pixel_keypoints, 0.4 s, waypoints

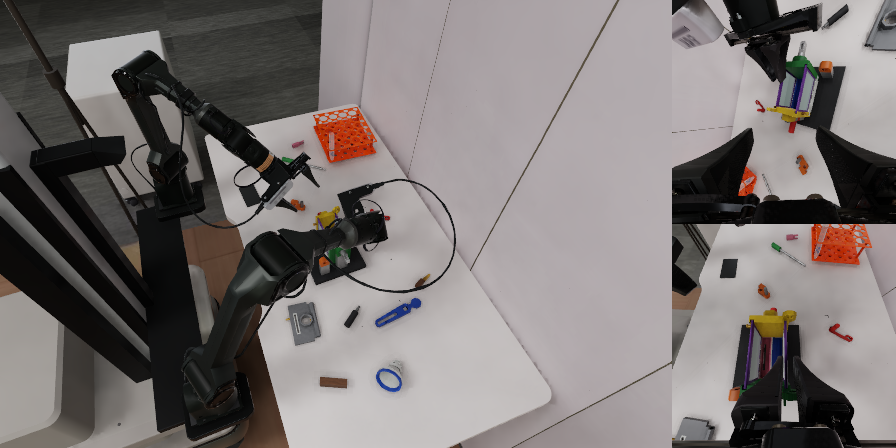R 26 10 1062, -22 2 98, 92 -32 22, 13. L -82 -73 1048, 63 53 57, -68 73 8, 79. Camera 959, 0 -63 -78

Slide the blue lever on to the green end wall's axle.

R524503475507506478516501477 L435416500455481500482435500
